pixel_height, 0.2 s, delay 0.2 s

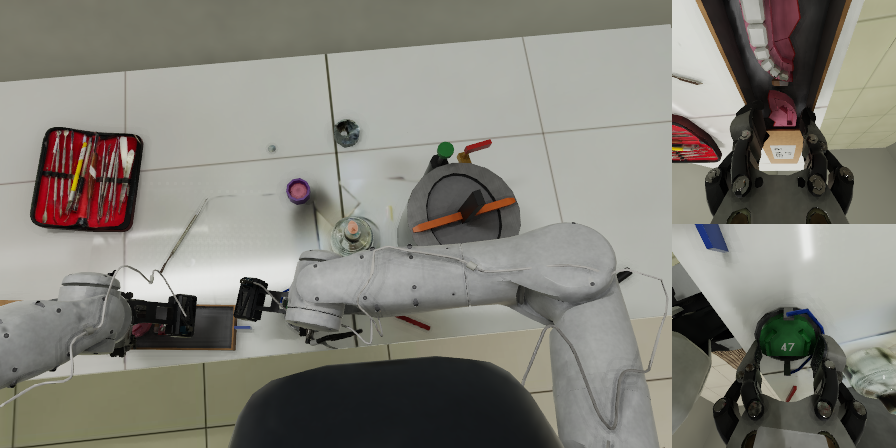R -48 975 103, -12 99 1, 17 1 99, 74. L -360 960 67, -12 99 0, 0 0 -100, 45. Camera 993, 0 97 26, 100 0 0

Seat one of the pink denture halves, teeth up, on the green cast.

R310307016500500500511 L132327032500500500480
